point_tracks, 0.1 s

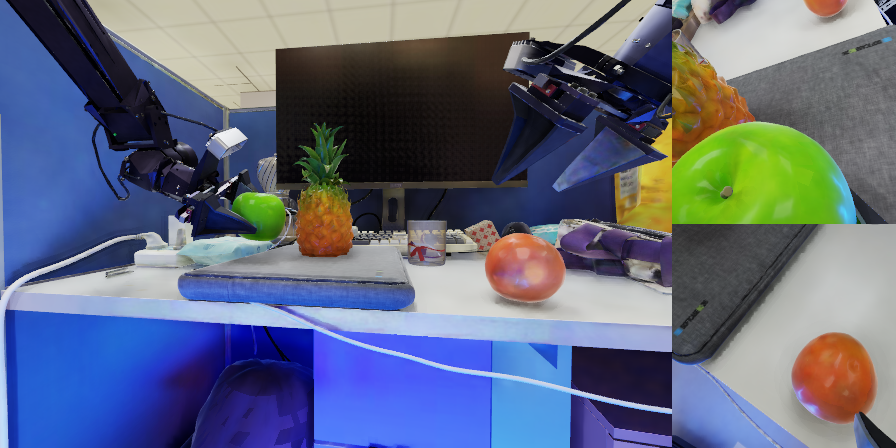R 193 -45 295, -37 66 65, 90 9 42, 87. L -117 -13 464, 92 39 5, -12 40 -91, 80. Camera 99, 0 -100 -2
0: (673.6, 46.9, 0.217)
1: (500.3, 167.8, 0.272)
2: (570.1, 184.8, 0.317)
10: (183.1, 184.0, 0.457)
11: (245.7, 229.5, 0.418)
12: (268.9, 204.1, 0.509)

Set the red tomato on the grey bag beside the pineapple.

0: (696.0, 62.1, 0.210)
1: (519.0, 188.6, 0.278)
2: (599.4, 194.0, 0.313)
10: (179.2, 194.2, 0.464)
11: (243.0, 234.7, 0.430)
12: (263.0, 214.2, 0.505)
